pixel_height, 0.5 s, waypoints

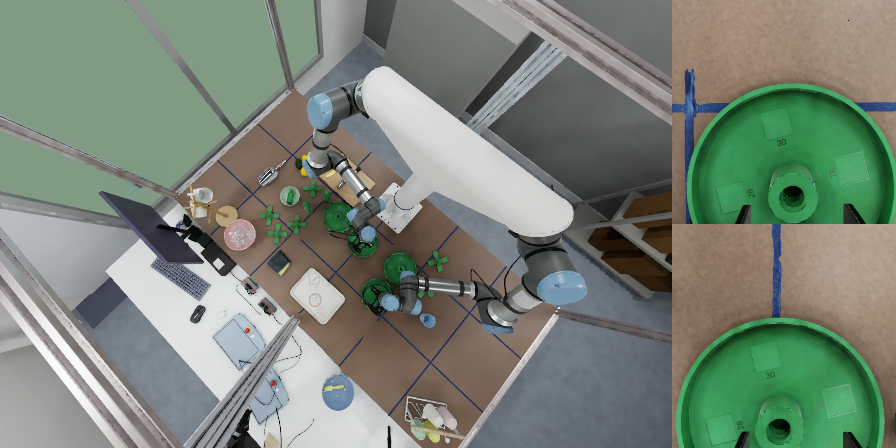R 171 1442 149, 0 100 0, -73 0 68, 75. L 270 1446 -195, 0 100 -1, -73 0 68, 75. Camera 1503, 0 98 17, 100 0 0

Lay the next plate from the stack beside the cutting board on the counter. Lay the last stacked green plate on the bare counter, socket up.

R345219142500500500513 L397279131500500500513
